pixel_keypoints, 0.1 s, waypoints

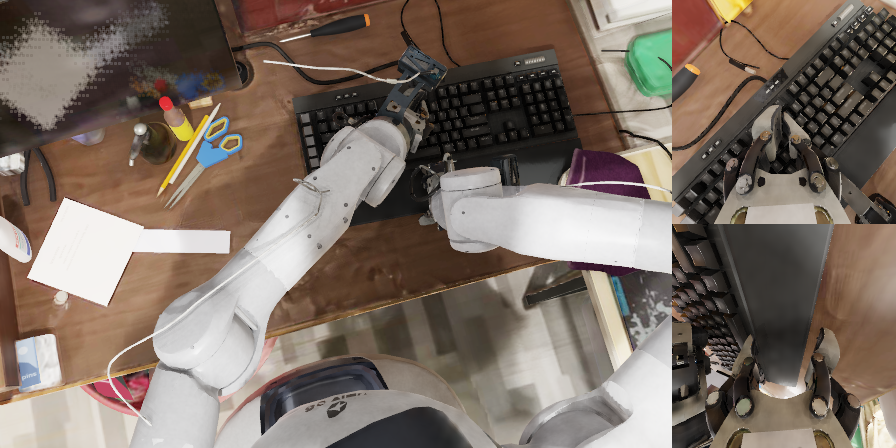R 159 -52 1094, -7 -14 99, 18 97 15, 62. L 139 -199 1093, 43 -49 76, 83 55 -11, 0. Camera 1081, 0 -22 -98

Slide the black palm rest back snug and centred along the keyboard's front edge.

R612456498591412499598480498 L552375518582343519572333519
